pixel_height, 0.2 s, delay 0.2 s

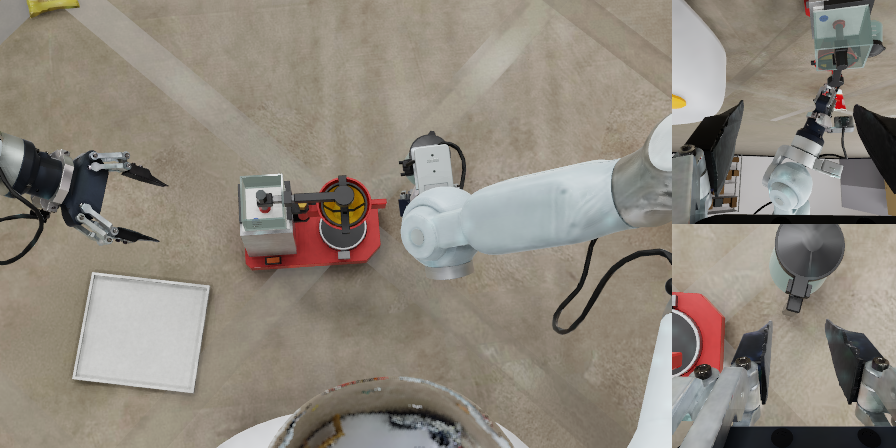R 137 1305 390, 4 91 42, 99 -9 11, 34. L -226 1111 306, 76 64 -10, 14 0 99, 69. Camera 1435, 0 97 25, 100 0 0

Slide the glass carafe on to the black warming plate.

R426194108507518506501 L157212324500500500501
